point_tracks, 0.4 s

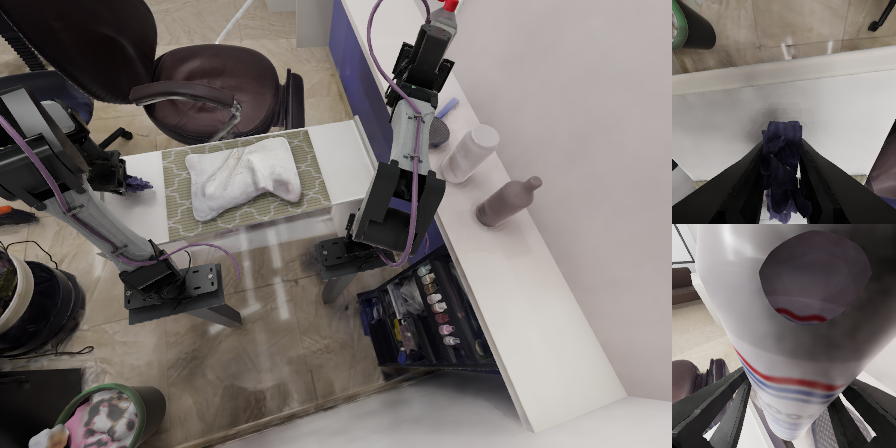R 211 -387 690, 34 -68 65, 91 40 -5, 67. L -573 -99 785, -11 41 91, -20 -90 38, 31. Camera 780, 13 -39 -91
0: (418.0, 77.8, 0.611)
1: (408.8, 52.8, 0.692)
2: (443.1, 66.7, 0.687)
10: (93.5, 160.1, 0.676)
11: (123.0, 179.1, 0.795)
12: (121.5, 195.3, 0.775)

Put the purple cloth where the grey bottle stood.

0: (417.9, 77.8, 0.611)
1: (416.8, 56.0, 0.691)
2: (435.0, 63.4, 0.688)
10: (78.7, 143.2, 0.622)
11: (111.8, 170.9, 0.735)
12: (111.1, 177.6, 0.728)
